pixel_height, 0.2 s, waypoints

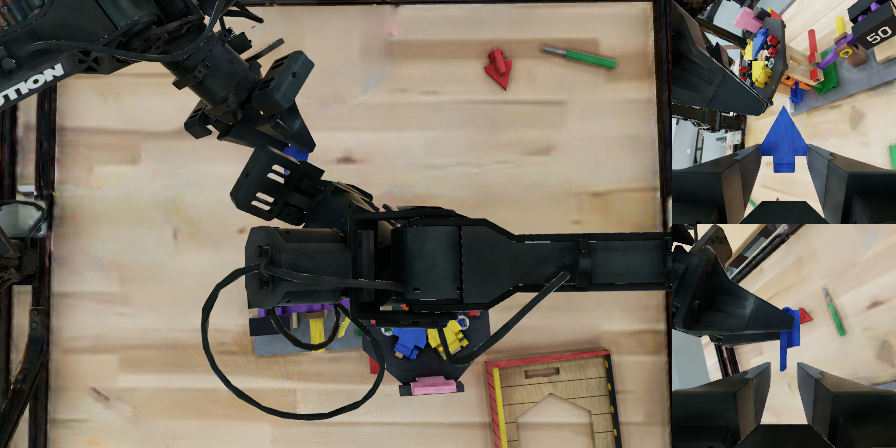R -55 632 78, -44 76 48, 73 61 -30, 20. L -67 658 118, 64 54 -54, -65 76 0, 38. Camera 870, -3 100 5, 100 3 0

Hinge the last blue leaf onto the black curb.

R299180230501499499501 L293147211501501501462
